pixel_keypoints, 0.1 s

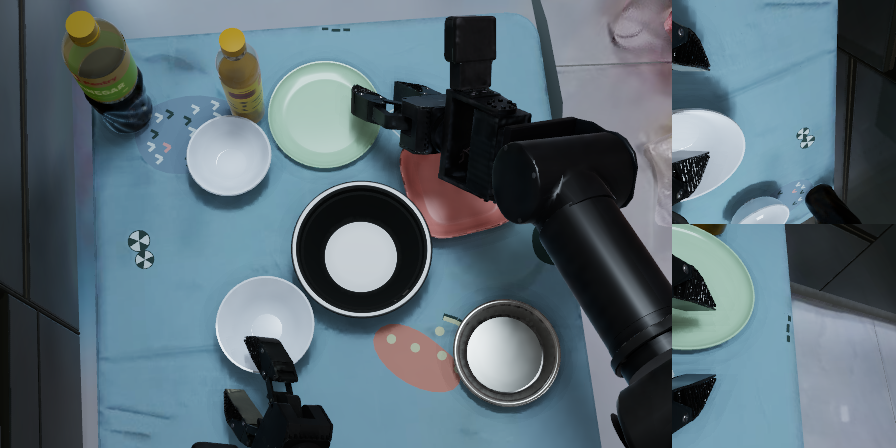R 50 -157 1217, -46 -35 82, 89 -13 44, 23. L -101 158 1111, -41 -46 79, 35 -87 -33, 32. Camera 1158, 0 -25 -97

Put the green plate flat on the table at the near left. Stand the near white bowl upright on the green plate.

R594344500527307501555304499 L449815500416687501403740499
